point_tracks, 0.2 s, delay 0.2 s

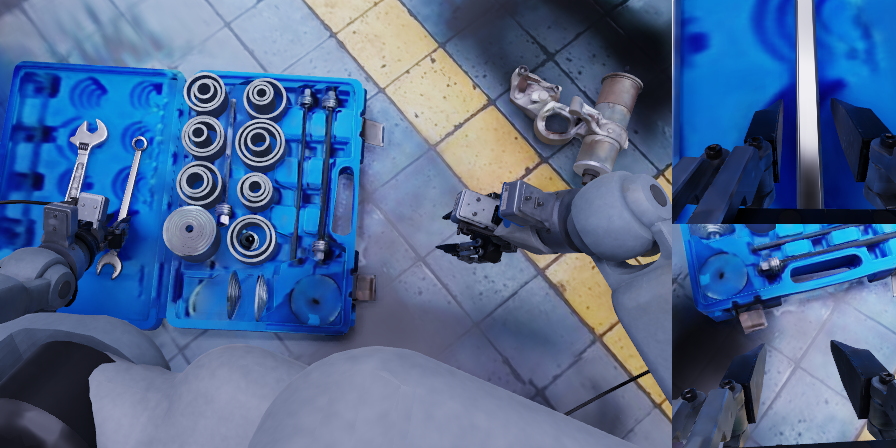R 160 13 963, -49 7 87, 25 -94 22, 45. L -392 -11 1188, 9 -31 95, 99 16 -4, 31. Camera 1203, 0 -22 -98
0: (502.9, 227.3, 0.859)
1: (440.1, 253.6, 0.956)
2: (449.7, 211.7, 0.971)
10: (90.4, 239.8, 1.074)
11: (133.3, 220.3, 1.187)
12: (106.1, 215.8, 1.189)

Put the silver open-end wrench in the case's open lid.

0: (502.8, 227.1, 0.859)
1: (440.0, 253.6, 0.956)
2: (449.6, 211.6, 0.971)
10: (72.5, 230.5, 1.003)
11: (120.3, 210.8, 1.115)
12: (90.5, 205.9, 1.117)
